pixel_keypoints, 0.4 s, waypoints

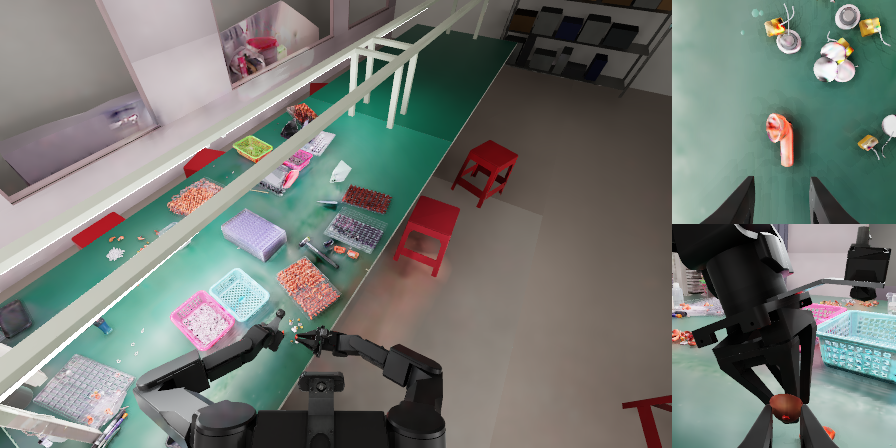R -140 426 1136, -98 -18 -3, 12 -76 64, 13. L -230 441 1182, 19 36 92, 86 38 -33, 27. Camera 1215, 1 -66 -75

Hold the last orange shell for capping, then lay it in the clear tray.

R494677500462674503464665497 L431666506446670508440664504
